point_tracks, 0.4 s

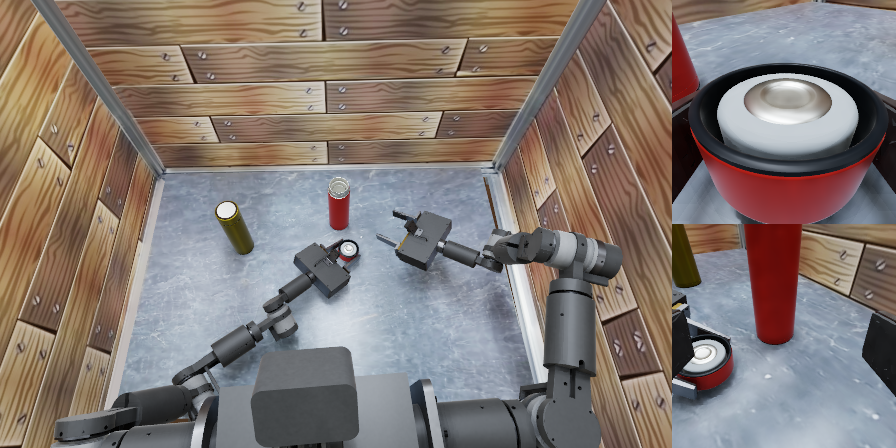R 156 5 1124, -80 -33 51, 56 -73 39, 85. L 38 85 1202, 69 -43 58, 69 63 -36, 68. Camera 1117, -1 -49 -87
0: (426.3, 240.3, 1.063)
1: (379.8, 239.3, 1.103)
2: (397.8, 212.8, 1.144)
10: (320.9, 270.1, 1.132)
11: (358.0, 260.2, 1.186)
12: (338.4, 242.0, 1.218)

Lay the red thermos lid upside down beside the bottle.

0: (426.2, 239.6, 1.063)
1: (379.6, 238.6, 1.102)
2: (397.7, 212.1, 1.143)
10: (321.1, 270.6, 1.134)
11: (360.1, 262.6, 1.185)
12: (336.5, 240.8, 1.223)
